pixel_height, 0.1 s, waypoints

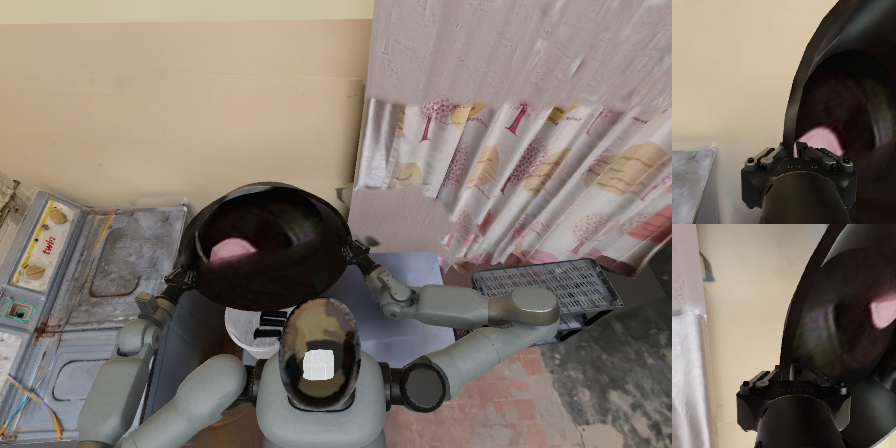R 28 1034 664, -59 6 81, -81 -11 -58, 13. L -415 1047 575, 24 23 94, 97 -11 -22, 12. Camera 1560, 2 83 56, 100 -2 0

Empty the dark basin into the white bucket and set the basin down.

R341233522499501500487 L201257511499501500488
